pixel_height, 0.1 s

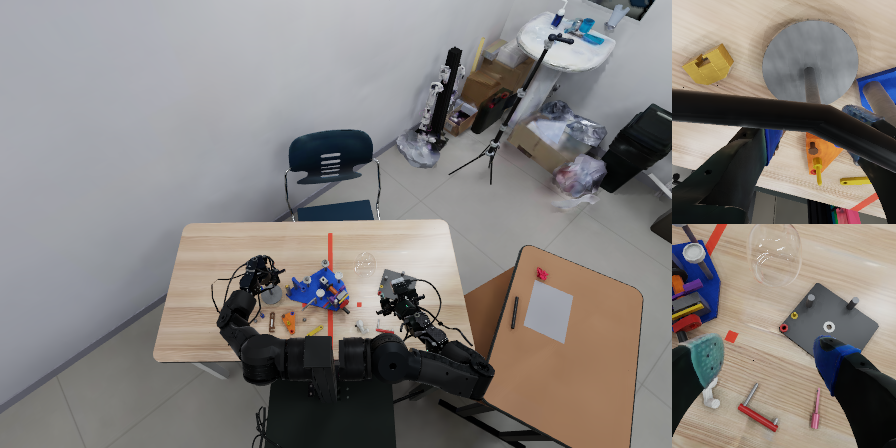R 180 1150 436, -25 63 73, 94 -1 33, 56. L -270 1271 502, 1 100 0, 91 -1 42, 36. Camera 1359, -1 85 53, 100 1 0

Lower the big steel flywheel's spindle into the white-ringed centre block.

R391292209500500500501 L269289074501500501490
